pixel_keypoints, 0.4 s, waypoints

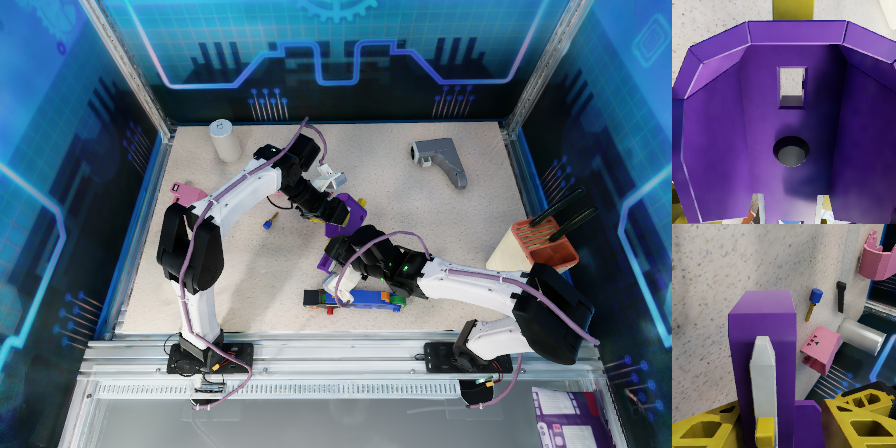R -2 67 908, -62 -12 77, -62 -52 -58, 35. L -2 -7 914, 63 53 57, 62 10 -78, 62. Camera 951, -2 -49 -87

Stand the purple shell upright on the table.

R551565454521558462505540455 L466452498508497506490492494
